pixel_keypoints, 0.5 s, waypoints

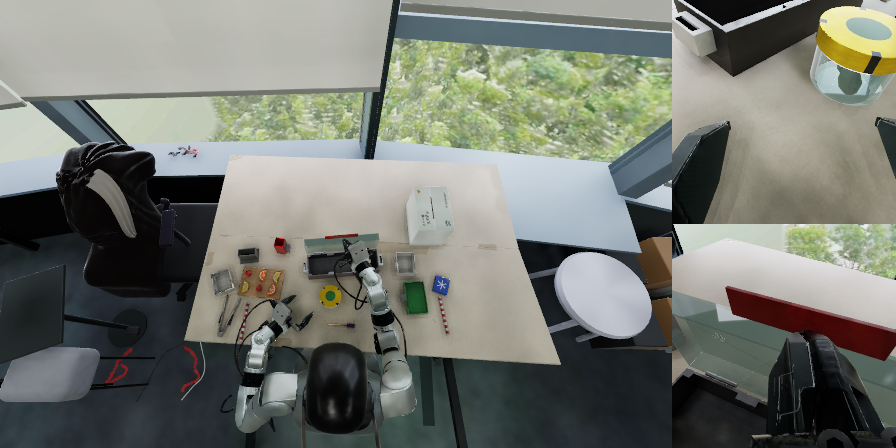R 29 60 967, -49 -67 56, 87 -46 20, 0. L -113 273 991, 67 -47 58, 74 54 -41, 82. Camera 1050, -1 -43 -90

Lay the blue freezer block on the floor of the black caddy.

R539587470511550471528537481 L424658477459623499433605487
